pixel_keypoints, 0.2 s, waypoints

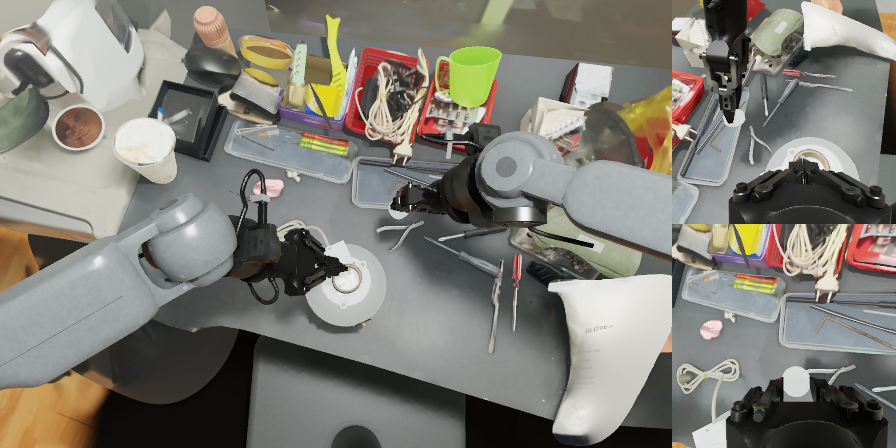R 109 -28 906, -34 9 94, 94 5 34, 31. L 12 69 838, 64 16 76, 2 97 -22, 3. Camera 1003, 0 -23 -97

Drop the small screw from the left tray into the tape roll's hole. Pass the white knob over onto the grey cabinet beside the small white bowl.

R602459502554473504575475500 L457571527511589524509572523
